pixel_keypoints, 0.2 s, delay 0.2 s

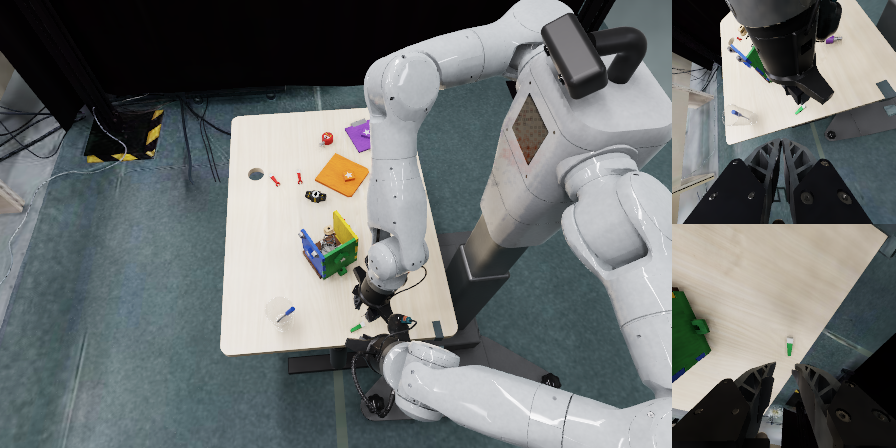R 59 211 1022, -22 60 77, 49 75 -45, 26. L 59 247 891, -30 4 95, 90 34 27, 0. Camera 1071, 0 -50 -86

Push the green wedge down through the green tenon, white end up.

R540601507522628504530648507 L552699500532678500524674500
